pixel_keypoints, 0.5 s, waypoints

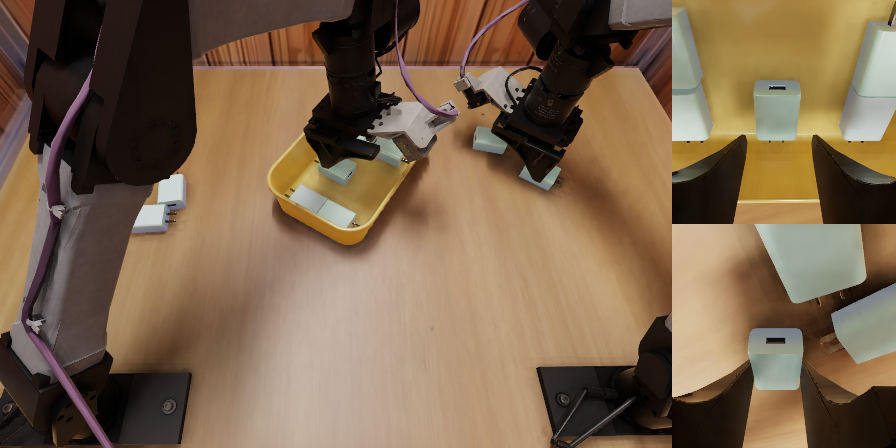R 312 -89 616, -1 50 86, 58 -70 41, 34. L 3 -107 587, 12 60 79, -51 72 -48, 49. Camera 504, 1 -51 -86

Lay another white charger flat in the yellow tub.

R762255366702375400713346392 L408209323443369355427315375
